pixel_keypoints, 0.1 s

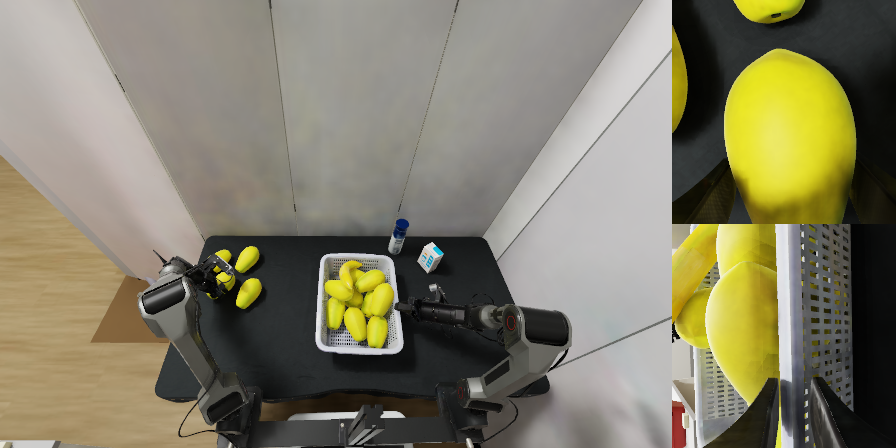R 205 268 923, -79 5 61, 53 56 63, 14. L -418 221 1023, 17 42 89, 79 49 -38, 62. Camera 977, 3 -64 -76

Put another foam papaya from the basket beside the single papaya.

R601632501562622505565627498 L363581502390601505378586499
